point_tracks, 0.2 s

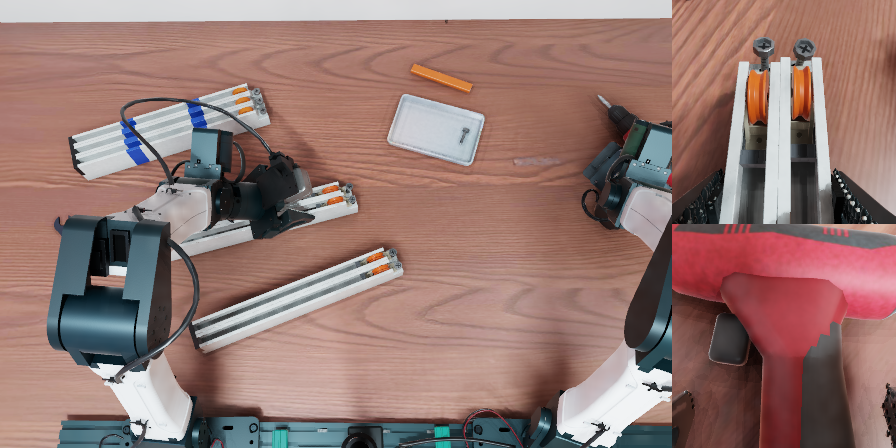R 491 -71 928, 50 -17 85, 69 67 -28, 89. L -54 -32 925, 77 2 64, 26 90 -34, 42. Camera 900, -4 -34 -94
0: (630.1, 189.2, 0.826)
1: (607.0, 159.8, 0.943)
2: (662.5, 202.8, 0.913)
10: (238.5, 200.9, 0.848)
11: (307.4, 221.6, 0.914)
12: (298.5, 187.9, 0.936)

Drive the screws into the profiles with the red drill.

0: (627.5, 191.3, 0.840)
1: (602.0, 164.5, 0.960)
2: (658.3, 205.6, 0.929)
10: (238.6, 201.0, 0.848)
11: (304.3, 210.1, 0.922)
12: (301.4, 199.2, 0.928)
